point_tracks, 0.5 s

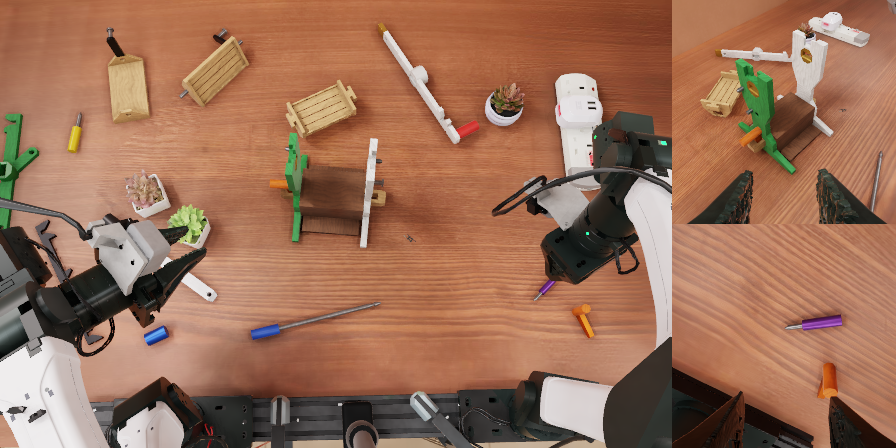R 312 58 769, -3 47 88, 85 -45 27, 39. L -175 26 663, 71 -44 54, 62 76 -20, 29. Camera 880, -1 -30 -95
0: (604.0, 225.4, 0.664)
1: (548.5, 277.2, 0.761)
2: (580.5, 256.7, 0.777)
10: (90.8, 298.2, 0.598)
11: (199.5, 261.6, 0.658)
12: (175.9, 230.0, 0.668)

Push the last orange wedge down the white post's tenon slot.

0: (597.8, 224.8, 0.715)
1: (567.6, 289.2, 0.798)
2: (603.3, 272.9, 0.805)
10: (91.9, 300.0, 0.601)
11: (199.7, 263.0, 0.662)
12: (176.0, 232.4, 0.673)
